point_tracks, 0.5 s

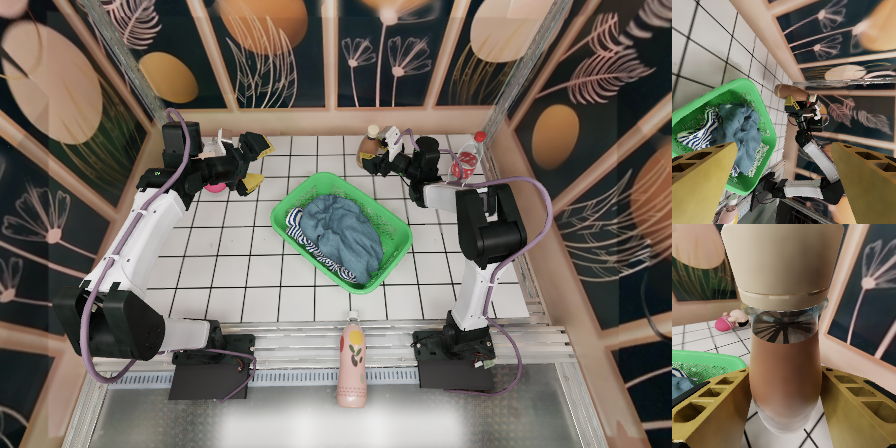R 96 -219 876, -77 -50 40, 62 -73 29, 57. L -168 -141 711, 73 -25 63, 41 -58 -70, 92. Camera 849, 0 -50 -87
0: (404.6, 166.0, 0.828)
1: (361.1, 157.4, 0.865)
2: (376.8, 140.0, 0.887)
10: (213.9, 171.0, 0.635)
11: (270.7, 146.0, 0.671)
12: (258.9, 180.4, 0.750)

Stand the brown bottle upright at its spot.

0: (402.6, 176.6, 0.920)
1: (370.1, 164.5, 0.982)
2: (377.8, 158.7, 0.994)
10: (204.7, 206.4, 0.649)
11: (252.3, 167.4, 0.677)
12: (232.1, 181.2, 0.760)
